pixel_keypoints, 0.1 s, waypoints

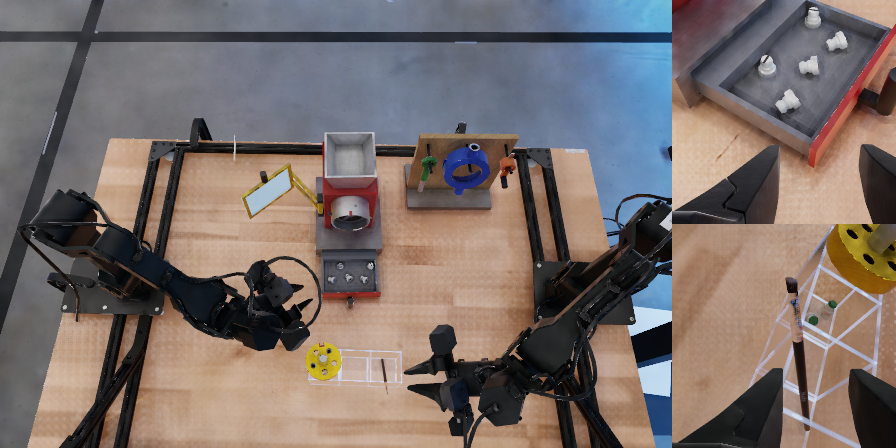R 138 280 859, -85 18 50, -22 -97 -3, 23. L -68 145 968, 68 -16 71, 55 76 -36, 29. Camera 1022, 0 -43 -91

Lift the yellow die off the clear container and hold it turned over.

R642729501579750501573712501 L421633498474623499460590501
